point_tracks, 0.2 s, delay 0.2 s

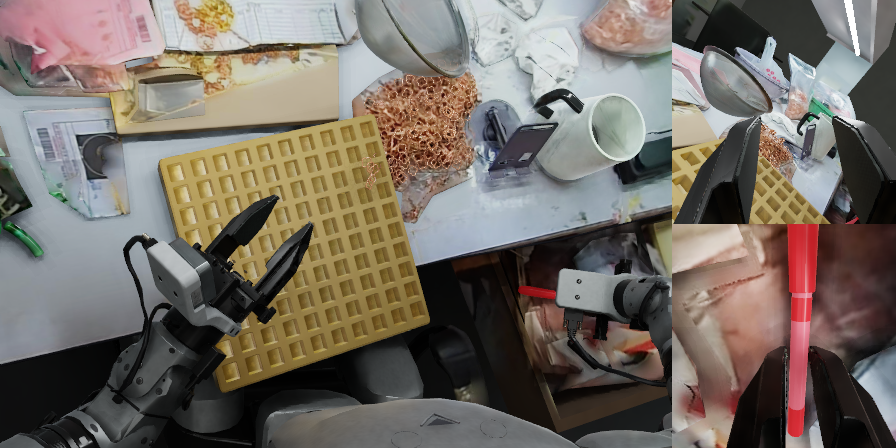R 342 106 919, -25 12 96, 16 -97 16, 13. L -43 -4 561, 64 -76 9, 71 55 -44, 40. Camera 856, 31 -9 -95
0: (638.8, 299.1, 0.804)
1: (578.4, 311.4, 0.916)
2: (580.7, 288.2, 0.922)
10: (192.4, 327.9, 0.550)
11: (309.5, 239.1, 0.548)
12: (262.4, 201.1, 0.574)

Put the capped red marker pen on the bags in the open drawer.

0: (638.0, 298.3, 0.804)
1: (577.2, 316.0, 0.916)
2: (580.7, 282.3, 0.923)
10: (192.6, 327.6, 0.550)
11: (309.9, 239.0, 0.548)
12: (262.4, 200.6, 0.574)
